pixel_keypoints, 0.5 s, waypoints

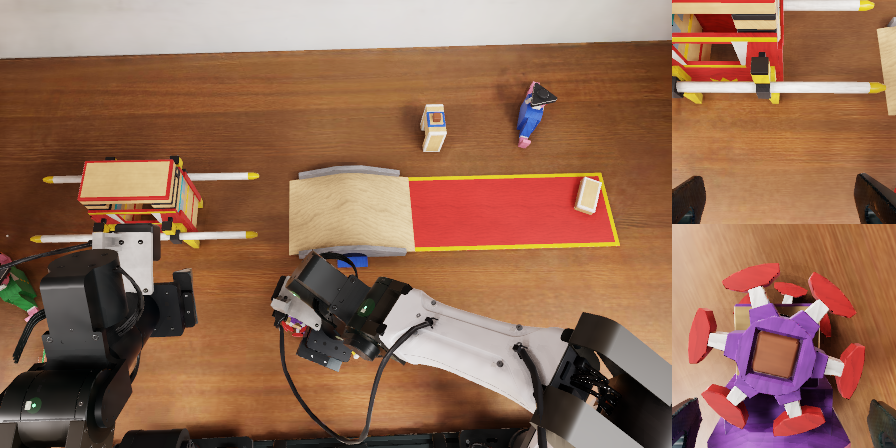R -24 155 750, -32 23 92, 34 -88 34, 81. L -229 71 619, -3 -31 95, 100 -4 2, 73. Camera 793, 0 -36 -93

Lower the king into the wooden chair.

R515647509480703507502608510 L287654489361576489285580489
